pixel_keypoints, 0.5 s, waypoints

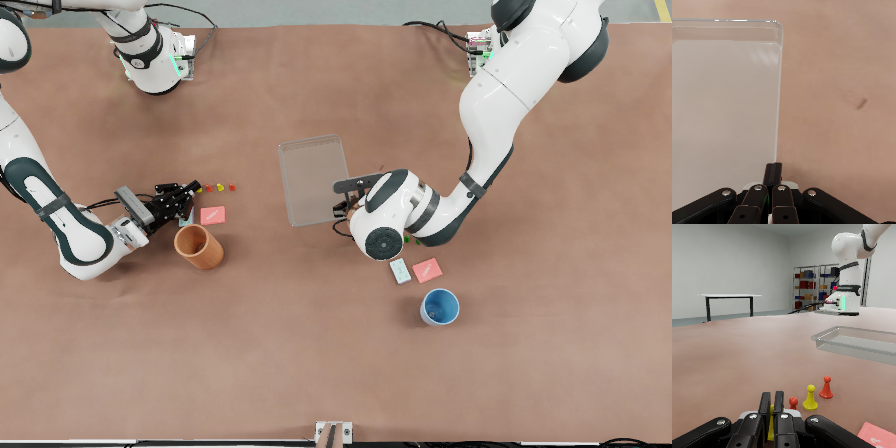R -378 -102 1121, 71 -62 34, 71 65 -29, 7. L 47 -62 1097, -11 -29 95, 98 -20 6, 2. Camera 1037, -2 -35 -94

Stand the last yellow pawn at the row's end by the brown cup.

R321482497353433501364450497 L526483500526463501510467500
